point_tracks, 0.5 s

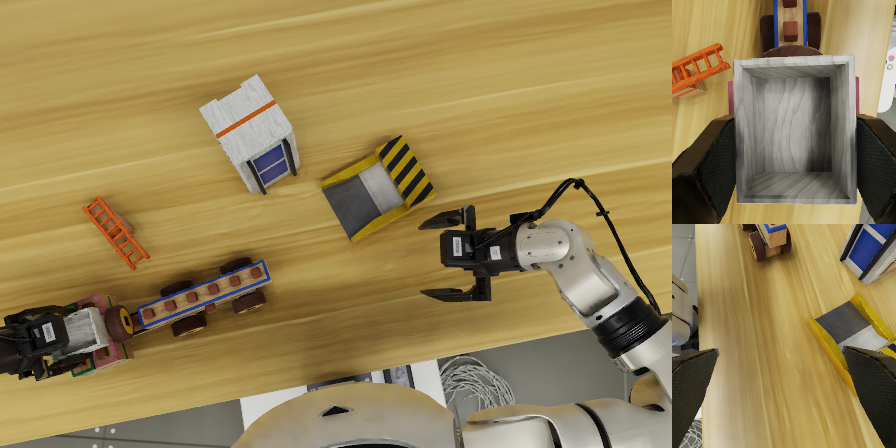R 119 45 728, -72 13 68, 0 -98 19, 79. L -337 145 735, 46 -2 89, 35 92 -16, 52. Camera 894, 0 -20 -98
0: (514.6, 249.5, 0.646)
1: (429.0, 297.5, 0.719)
2: (426.5, 221.4, 0.737)
10: (-15.0, 355.5, 0.629)
11: (85.6, 361.3, 0.730)
12: (70.5, 308.6, 0.741)

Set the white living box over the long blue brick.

0: (514.5, 249.5, 0.646)
1: (429.0, 297.8, 0.719)
2: (426.5, 221.0, 0.738)
10: (-15.4, 356.2, 0.630)
11: (87.6, 369.0, 0.729)
12: (67.2, 302.3, 0.744)
